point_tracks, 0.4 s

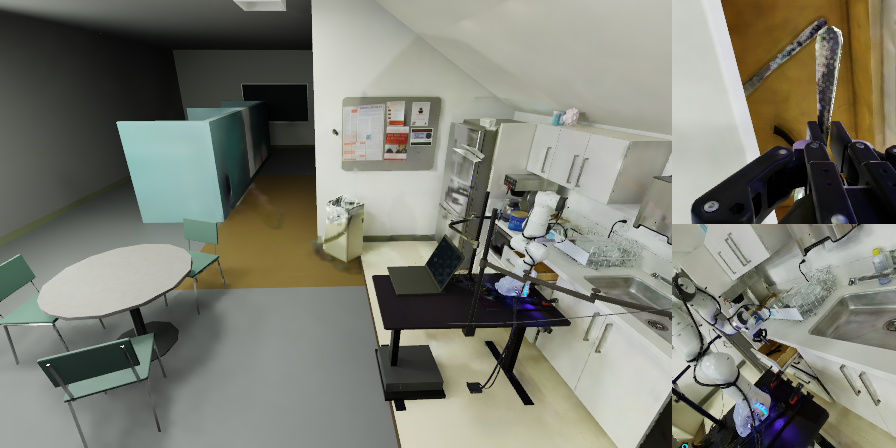R 1606 242 2565, 5 91 42, -99 -2 16, 13. Camera 2036, 0 -91 -41
0: (538.7, 240.9, 2.514)
1: (537.7, 254.1, 2.562)
2: (533.2, 254.0, 2.567)

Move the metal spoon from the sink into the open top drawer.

0: (535.8, 241.5, 2.533)
1: (534.1, 254.7, 2.580)
2: (531.4, 254.6, 2.584)
